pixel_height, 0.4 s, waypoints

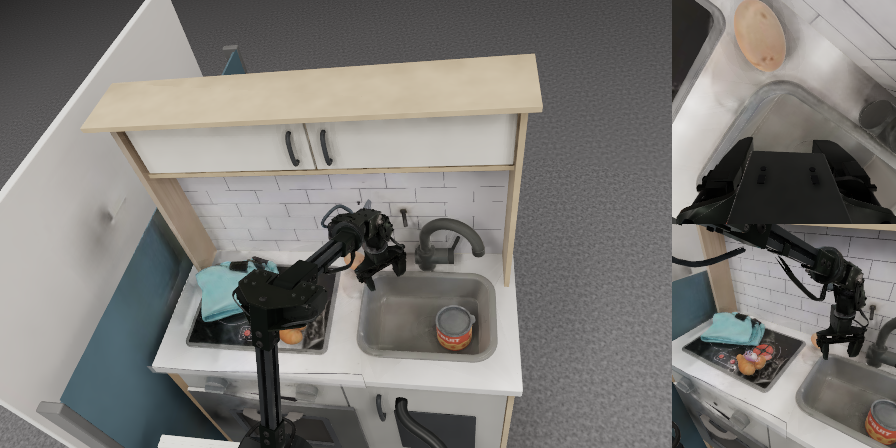R -55 800 575, 4 100 2, 89 -4 45, 48. Camera 855, -13 74 66, 98 18 0

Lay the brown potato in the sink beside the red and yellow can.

R359256065528519516501
